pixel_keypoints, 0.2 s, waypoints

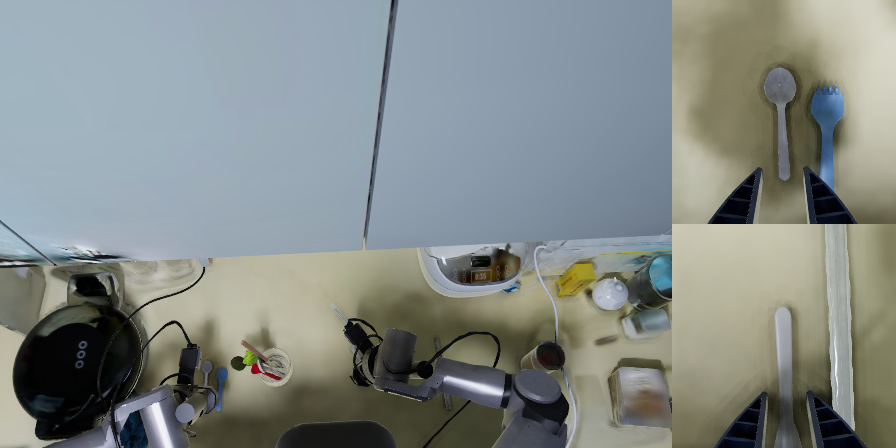R 78 357 1280, -16 26 95, 80 -53 28, 24. L -322 396 1206, -1 13 99, 100 0 1, 26. Camera 1315, 0 -46 -89

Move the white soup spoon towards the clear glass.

R542712500528715503533707498 L351765500373748500356748500
